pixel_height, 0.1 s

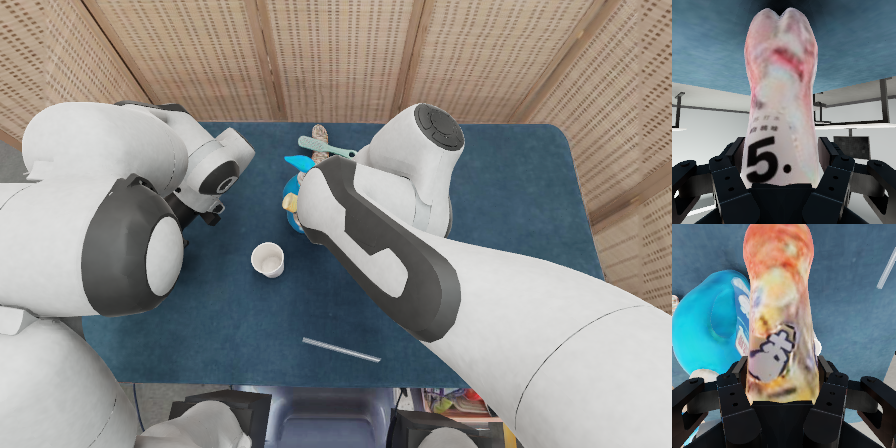R -16 633 267, -41 91 4, -14 -2 -99, 56. L -419 756 243, -70 36 -62, 66 0 -75, 63. Camera 881, 1 93 37, 100 -1 0

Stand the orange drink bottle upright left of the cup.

R300227268503498515461 L142250125500500500522
